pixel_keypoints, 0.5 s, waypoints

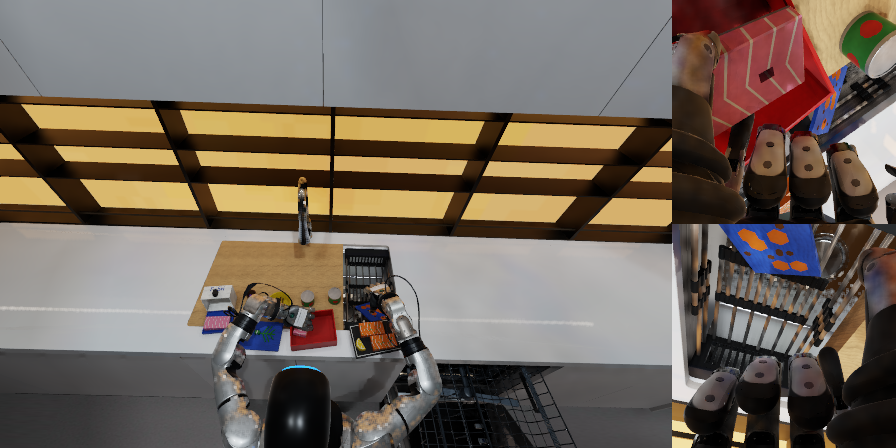R 122 277 924, -19 72 67, 16 69 -70, 53, tips -10 -63 143, -9 -130 145, 3 -82 91, 19 -84 92, 32 -91 84. L -112 340 915, 1 51 86, 98 17 -12, 43, tips -5 75 140, -5 132 141, 6 89 85, 19 95 84, 32 100 78. Camera 963, 3 -70 -71

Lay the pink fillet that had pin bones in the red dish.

R545589500532602504537635496t500498500i501502500l500500500 L469637506480651503468645506t500499500i500500500r500500500
